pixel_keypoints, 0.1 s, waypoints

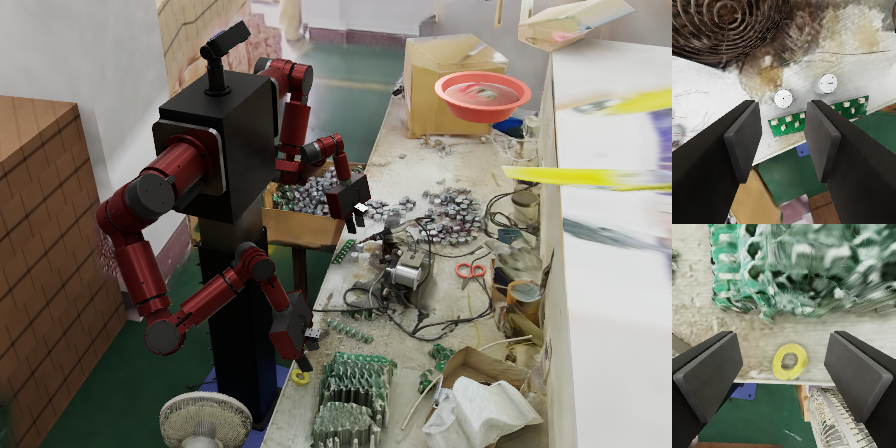R -65 321 1655, 37 80 47, -19 56 -81, 61. L 62 7 2108, 22 89 41, -62 45 -64, 32. Camera 1276, 0 -83 -56

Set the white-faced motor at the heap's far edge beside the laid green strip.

done
